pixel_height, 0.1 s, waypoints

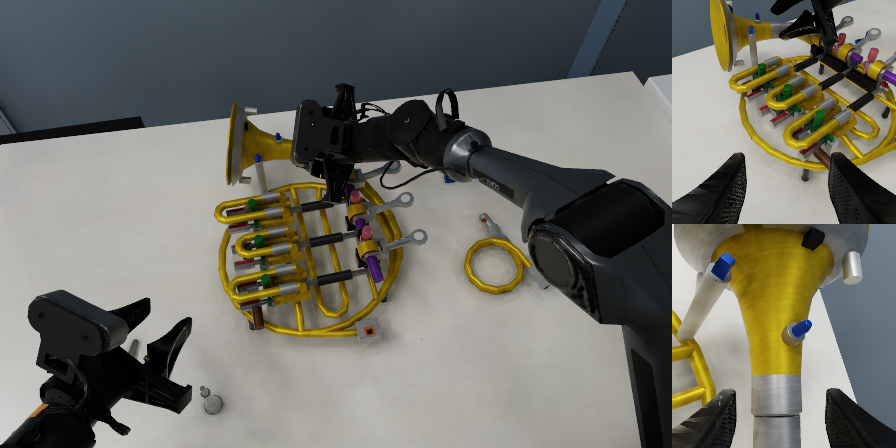R -41 617 545, -62 63 46, 12 -51 85, 47. L -185 542 237, 39 43 81, 90 0 -43, 46. Camera 736, 0 83 55, 100 0 0

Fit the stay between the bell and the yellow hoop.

R309147122499499500501 L161321195500500500500
